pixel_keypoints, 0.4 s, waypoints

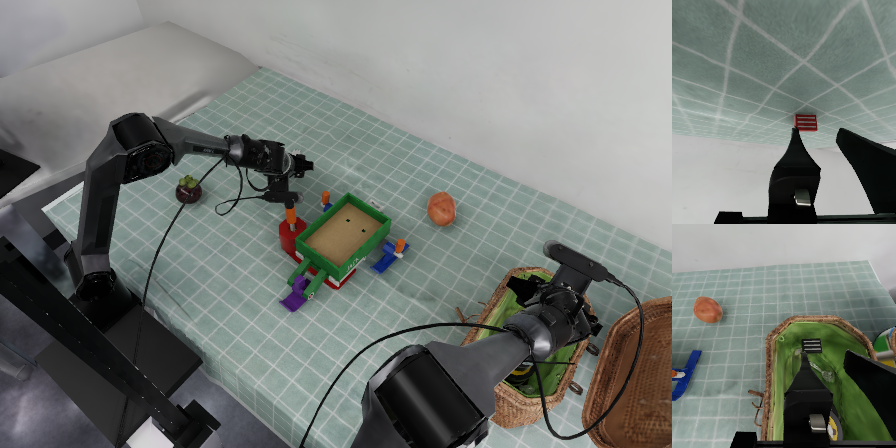R 366 130 754, 40 7 92, 79 48 -38, 48. L -121 -140 1105, 5 -4 100, -100 -5 5, 50. Camera 826, -1 -62 -79

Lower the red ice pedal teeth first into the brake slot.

R717625500693597501734631499 L444408499437412499468414499
